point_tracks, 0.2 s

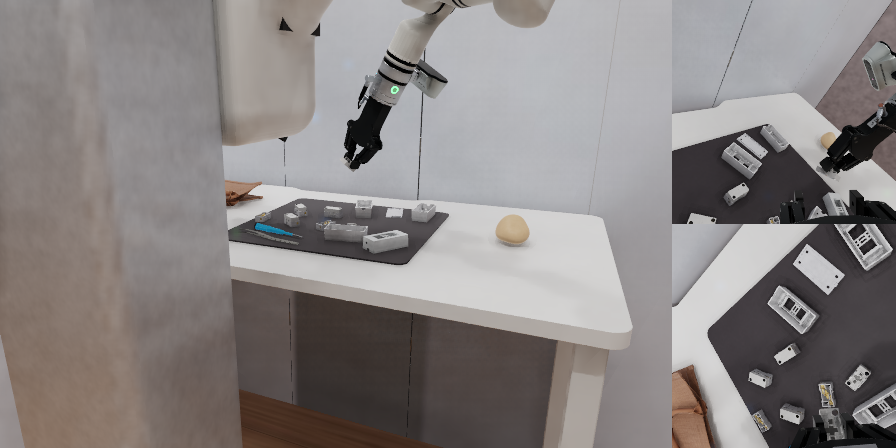R 32 -126 959, -38 76 52, 51 64 -57, 20. L -103 -187 974, 87 46 16, 28 -21 -94, 48. Camera 295, 0 -96 -28
0: (378.8, 105.4, 0.896)
1: (347.2, 154.1, 0.970)
2: (358.0, 165.8, 0.947)
10: (229.4, 99.6, 0.955)
11: (287.3, 123.0, 0.942)
12: (281.1, 136.4, 1.006)

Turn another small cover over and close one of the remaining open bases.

0: (385.4, 99.1, 0.895)
1: (347.8, 145.5, 0.963)
2: (353.8, 154.5, 0.947)
10: (231.1, 100.5, 0.954)
11: (290.9, 116.6, 0.935)
12: (285.7, 134.1, 0.999)
